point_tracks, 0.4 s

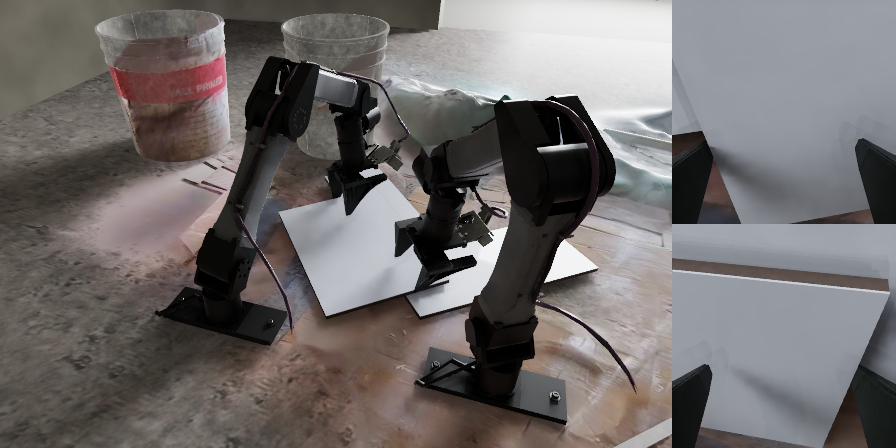R 144 85 941, -6 71 70, 33 68 -66, 87. L 20 -51 1140, 15 88 45, 31 40 -86, 87. Camera 644, 0 -82 -57
0: (422.8, 223.6, 0.857)
1: (400.0, 248.5, 0.977)
2: (424.0, 289.7, 0.906)
10: (336.9, 153.0, 1.085)
11: (352.4, 210.5, 1.094)
12: (337.4, 194.0, 1.186)

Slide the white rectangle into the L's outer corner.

0: (435.7, 223.0, 0.852)
1: (409.9, 245.2, 0.973)
2: (434.2, 288.0, 0.906)
10: (352.1, 157.7, 1.074)
11: (372.0, 214.4, 1.069)
12: (356.8, 201.6, 1.167)
